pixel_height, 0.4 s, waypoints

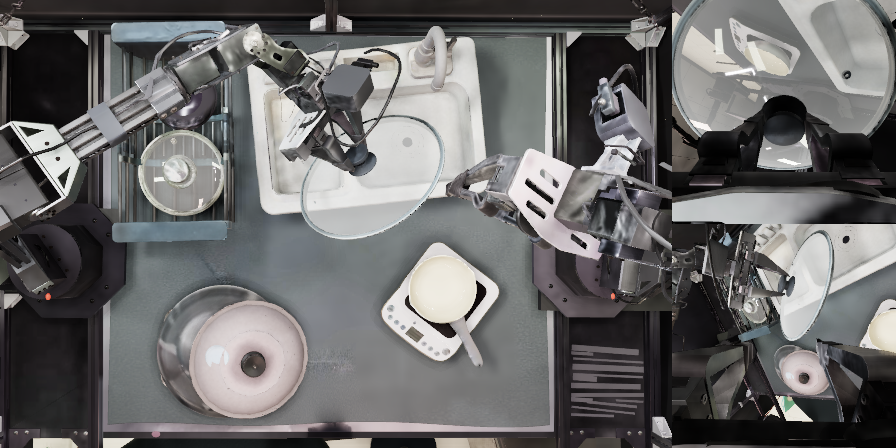R 146 531 34, -49 84 22, 76 54 -37, 54. L 36 731 111, 62 53 -57, 46 35 82, 32. Camera 959, 1 100 2, 100 -1 0

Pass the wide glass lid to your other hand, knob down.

R426192388500500499501 L342165250497481440468
